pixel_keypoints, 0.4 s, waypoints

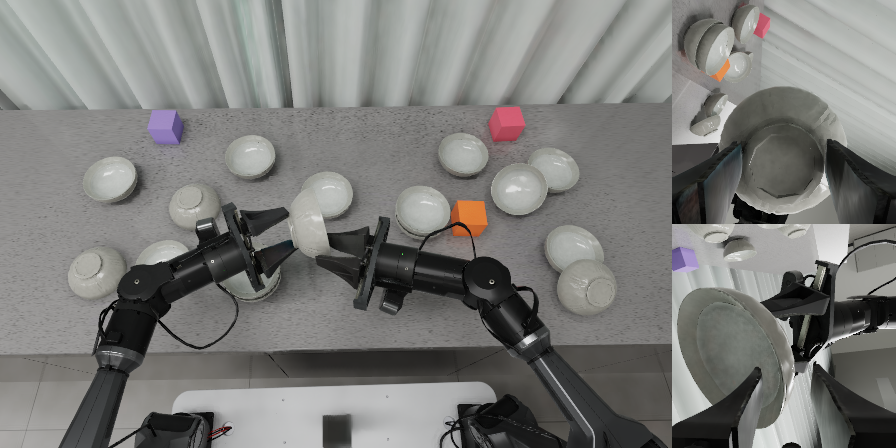R -14 41 617, -96 -16 25, -28 74 -61, 31. L -79 10 653, 85 -41 34, -16 -80 -58, 56. Camera 850, 0 -44 -90

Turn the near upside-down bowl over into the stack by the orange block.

R571565499493534484489550515 L379560500448497518454522482
